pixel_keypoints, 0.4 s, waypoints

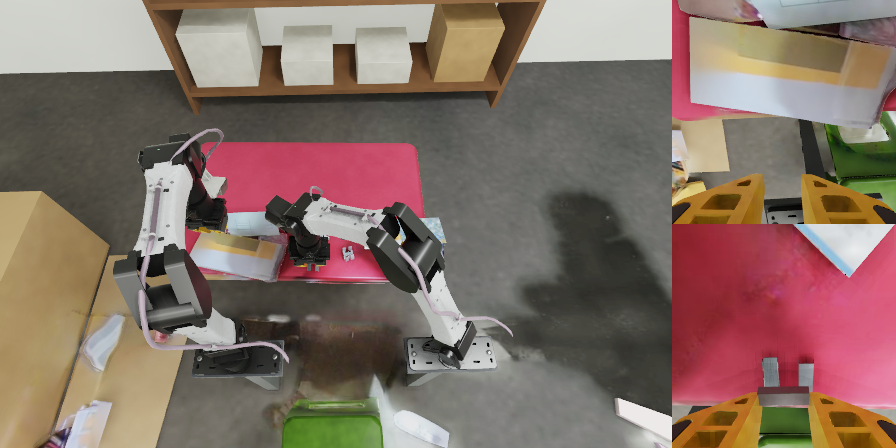R -64 100 953, 1 51 86, 100 -2 0, 24. L -284 9 838, 2 50 87, 100 5 -5, 17. Camera 910, -1 -49 -87

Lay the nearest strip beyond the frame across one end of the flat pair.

R472527508470558508483557508 L360463501384507501371505500
